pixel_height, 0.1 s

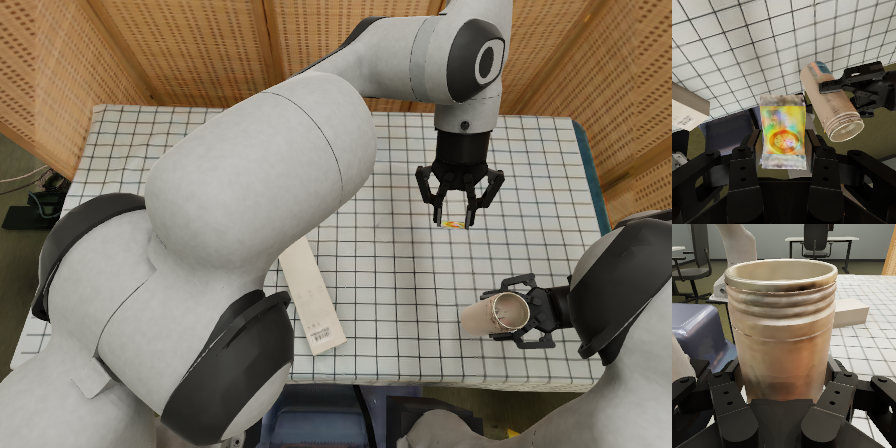R 305 715 86, -95 30 -9, -10 0 100, 63. L 204 571 233, 7 78 -62, 95 -24 -19, 37. Camera 863, 1 93 36, 100 -1 0

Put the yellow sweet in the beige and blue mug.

R492316148500500500460 L476229315486489508463
